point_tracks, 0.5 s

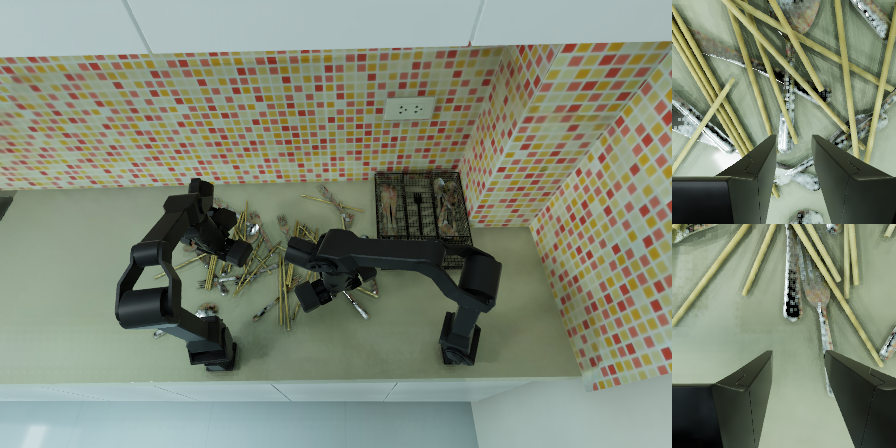R 2 167 869, 2 47 88, 88 -42 21, 35. L -295 83 943, 8 48 87, 91 32 -26, 23. Camera 896, -3 -53 -84
0: (335.9, 275.1, 0.763)
1: (326.7, 297.1, 0.863)
2: (346.5, 286.9, 0.874)
10: (207.4, 234.8, 0.838)
11: (232.1, 258.0, 0.937)
12: (218.6, 252.3, 0.948)

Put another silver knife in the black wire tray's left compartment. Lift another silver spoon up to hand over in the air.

0: (335.9, 275.1, 0.763)
1: (326.6, 297.2, 0.863)
2: (346.7, 286.8, 0.874)
10: (218.1, 239.8, 0.875)
11: (237.8, 259.7, 0.978)
12: (231.0, 256.5, 0.984)
